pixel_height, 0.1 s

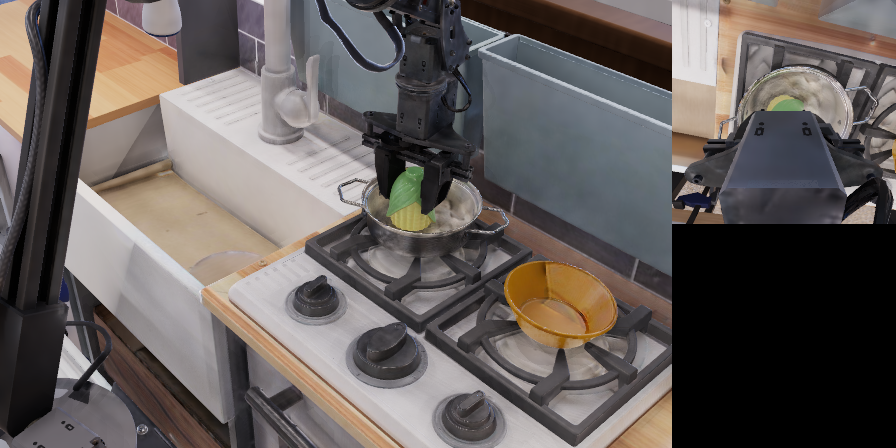R 63 375 571, 0 100 -1, 80 -1 -60, 32. Camera 432, 0 58 81, 100 0 0

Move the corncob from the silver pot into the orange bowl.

R419179065501502499468
